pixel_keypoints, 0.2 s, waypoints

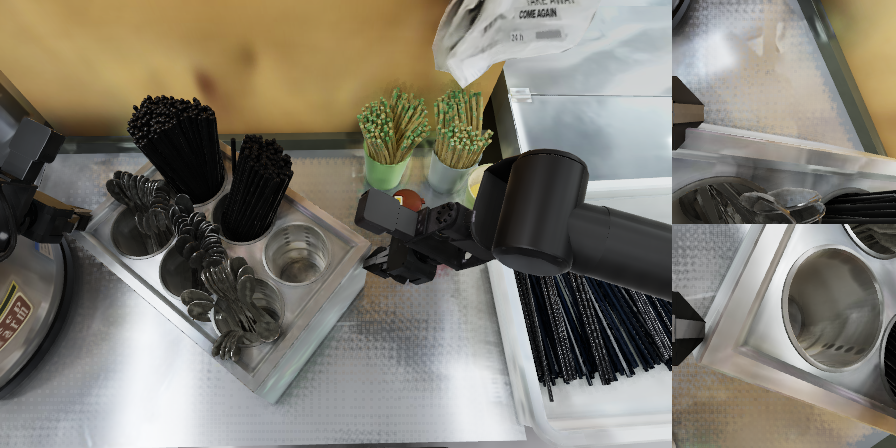R 62 67 729, -51 28 81, 22 -87 44, 0. L -409 -9 736, 16 4 99, 89 42 -16, 0. Camera 864, 0 -43 -90

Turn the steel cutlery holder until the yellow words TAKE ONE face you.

R583512497532547497533531497 L190503496259515495249506496
